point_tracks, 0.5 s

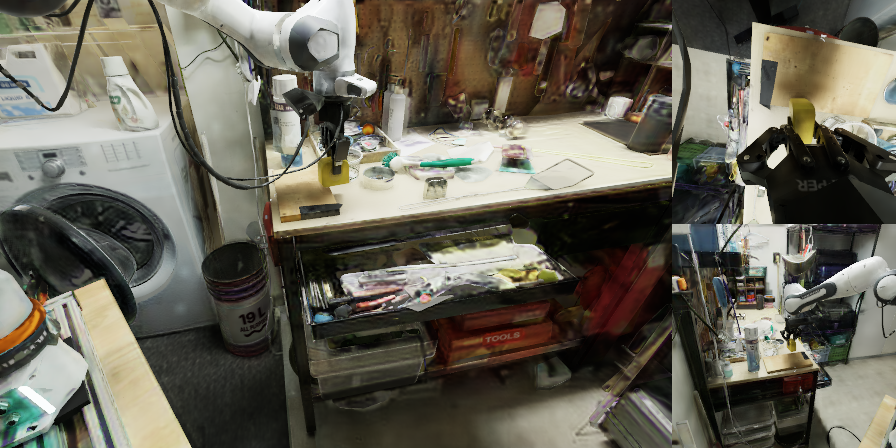R -5 -140 806, -1 84 54, -34 -51 79, 34. Camera 413, -2 -83 -55
0: (334.1, 116.4, 0.741)
1: (337.7, 170.9, 0.785)
2: (330.2, 162.5, 0.827)

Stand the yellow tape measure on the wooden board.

0: (306.9, 118.9, 0.728)
1: (311.9, 170.9, 0.787)
2: (307.7, 168.0, 0.801)
